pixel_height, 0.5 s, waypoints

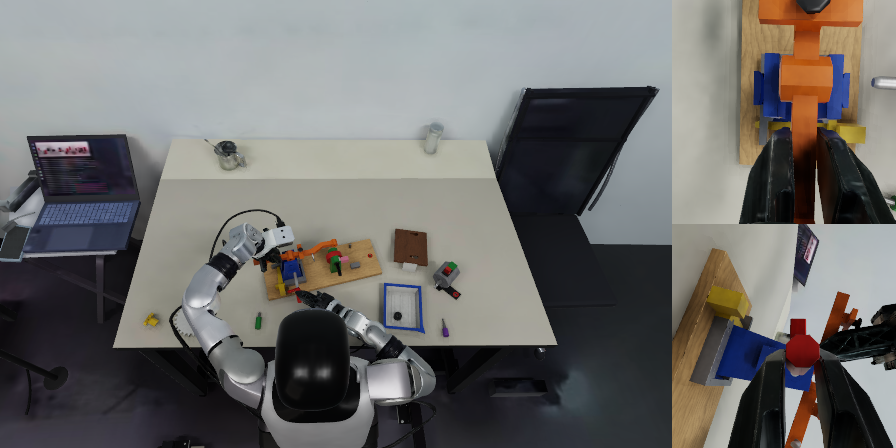R -72 966 444, -82 19 53, -26 -96 -6, 14. L -134 943 541, 40 90 16, 26 6 -96, 12. Camera 1068, 2 82 57, 100 -2 0

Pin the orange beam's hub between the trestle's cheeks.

R300295102500500500486 L279261109495500499488
